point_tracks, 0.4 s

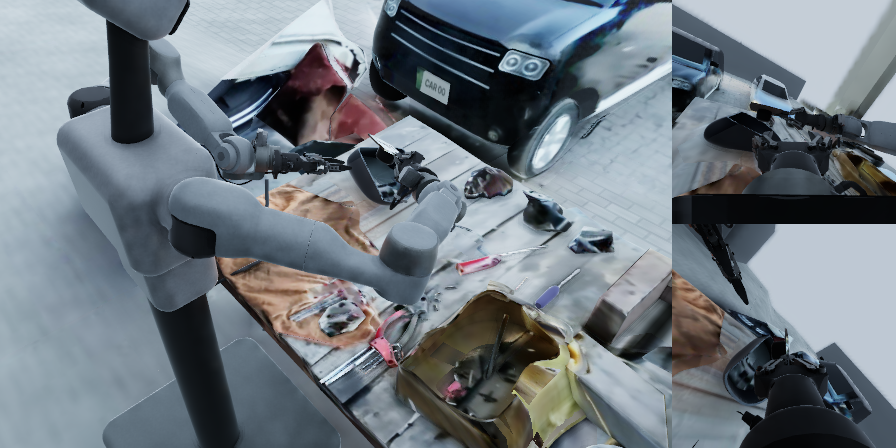R 164 -190 1476, -24 -46 86, 51 -81 -29, 5. L 26 -152 1401, 98 3 21, 19 27 -94, 89. Camera 1029, 0 -75 -66
0: (411.9, 170.9, 1.373)
1: (393.6, 158.3, 1.479)
2: (398.6, 150.6, 1.472)
10: (299.9, 162.9, 1.376)
11: (350.4, 168.8, 1.349)
12: (341.7, 161.9, 1.452)

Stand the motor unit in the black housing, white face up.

0: (414.7, 165.2, 1.382)
1: (397.8, 155.2, 1.492)
2: (400.3, 148.3, 1.485)
10: (299.4, 163.6, 1.375)
11: (350.0, 169.7, 1.349)
12: (341.2, 162.8, 1.452)
